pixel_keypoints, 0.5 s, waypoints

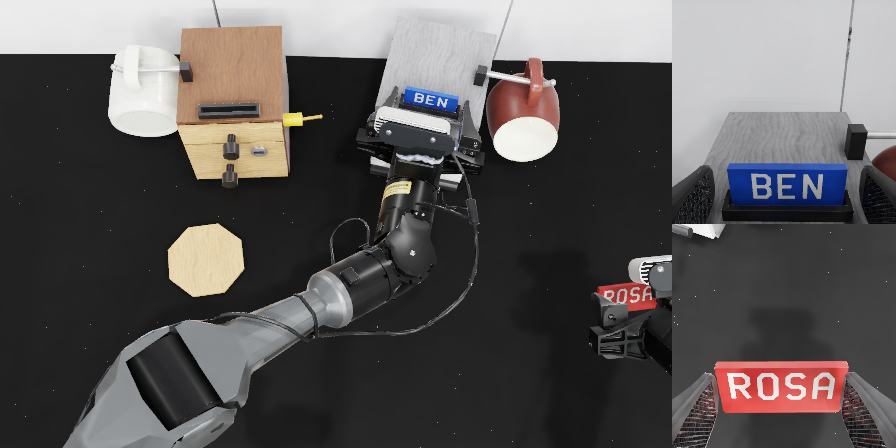R 305 79 728, -8 -29 95, 99 -11 5, 63. L 110 -141 838, 22 -83 51, 97 21 -9, 78. Camera 884, 0 -40 -92

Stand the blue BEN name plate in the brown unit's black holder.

R857696500757621500831607500 L574442508630335509554313509
